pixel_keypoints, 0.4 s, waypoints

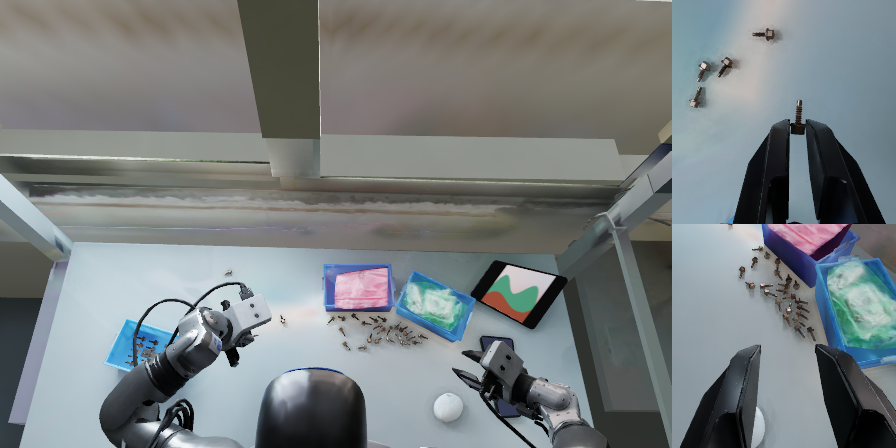R 224 246 889, -70 -18 69, 58 -71 40, 32. L -164 214 954, 32 30 90, 45 78 -42, 9. Camera 1031, 2 -45 -89

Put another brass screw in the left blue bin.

R691749500619725500633690500 L285672470331674483325663477
